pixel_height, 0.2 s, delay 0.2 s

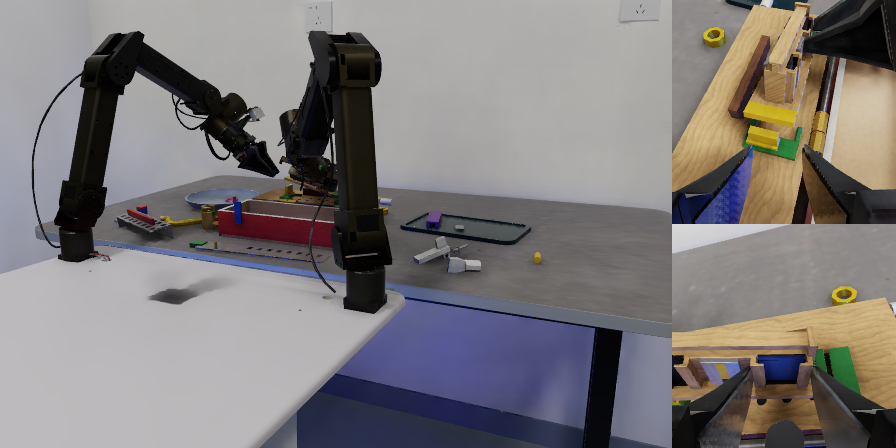R -29 261 1356, 26 48 84, 88 25 -41, 38. L -156 247 1418, 75 65 -12, -16 0 -99, 32. Camera 371, 0 26 97, 100 1 0

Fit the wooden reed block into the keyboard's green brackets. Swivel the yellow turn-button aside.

R325185104500502499462 L272172123499501500501
